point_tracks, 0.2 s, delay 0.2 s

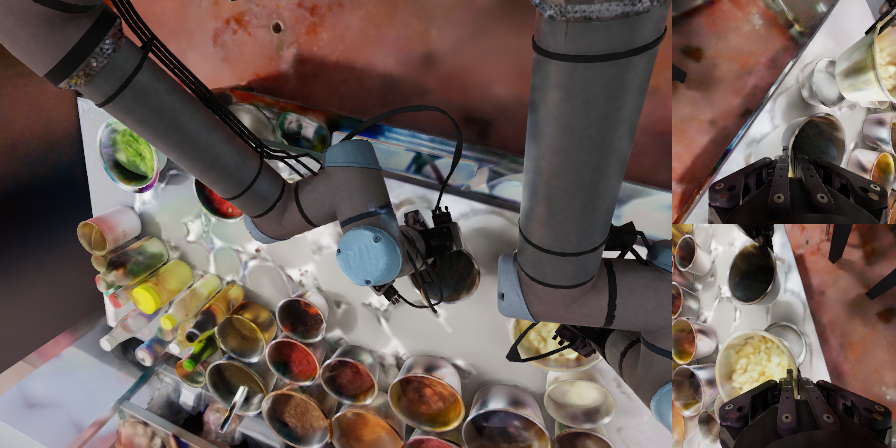R 417 132 689, 21 -15 97, 48 -85 -24, 7. L 182 39 786, 47 -1 88, 23 97 -12, 8. Camera 857, -33 40 -85
0: (618.3, 332.6, 0.573)
1: (580.8, 309.8, 0.692)
2: (590.9, 296.7, 0.686)
10: (412.4, 248.2, 0.680)
11: (433.8, 251.6, 0.784)
12: (430.0, 237.5, 0.787)

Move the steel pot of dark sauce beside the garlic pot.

0: (618.3, 332.5, 0.573)
1: (582.1, 308.0, 0.691)
2: (589.5, 298.4, 0.687)
10: (422.9, 230.8, 0.734)
11: (441.1, 234.2, 0.838)
12: (438.5, 224.6, 0.841)
